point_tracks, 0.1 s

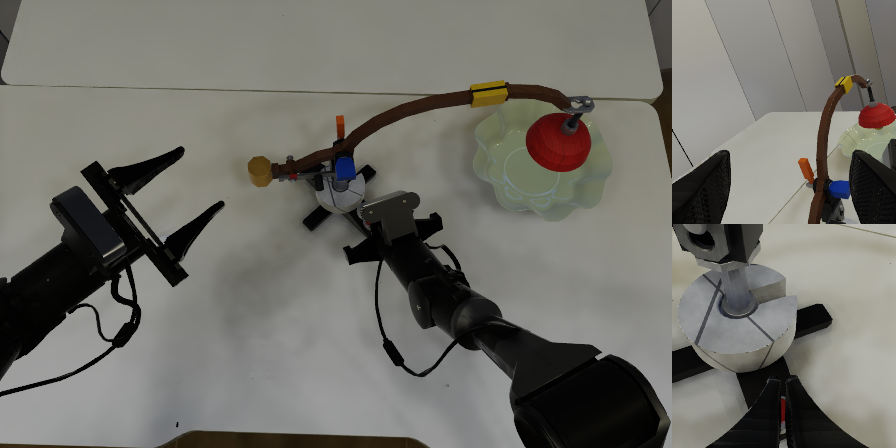R 60 -14 870, -30 -47 83, 93 -34 14, 0. L -146 -41 591, 76 -61 23, 61 79 5, 60. Camera 863, 0 -38 -93
0: (407.6, 256.1, 0.771)
1: (369.4, 217.0, 0.869)
2: (381.5, 212.6, 0.872)
10: (93.1, 256.1, 0.563)
11: (217.5, 214.2, 0.593)
12: (168.9, 152.9, 0.589)

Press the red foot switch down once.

0: (404.8, 258.1, 0.774)
1: (367.1, 219.7, 0.872)
2: (379.2, 215.2, 0.875)
10: (93.1, 256.1, 0.563)
11: (217.4, 214.1, 0.593)
12: (169.0, 153.0, 0.589)
